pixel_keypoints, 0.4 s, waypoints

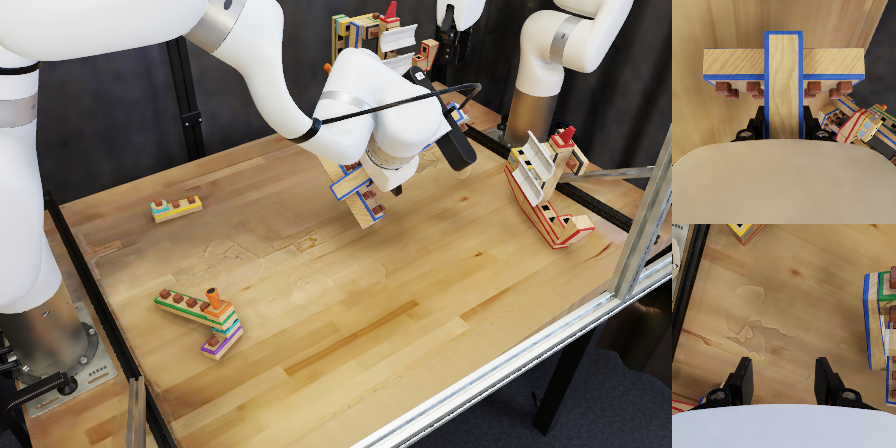R 219 -315 1020, -1 77 64, -53 54 -65, 48. L 63 -96 971, -11 14 98, -53 -85 6, 31. Camera 700, 0 -77 -64

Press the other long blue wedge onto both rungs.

R628147500626236502609256498 L540413504530421504538431507
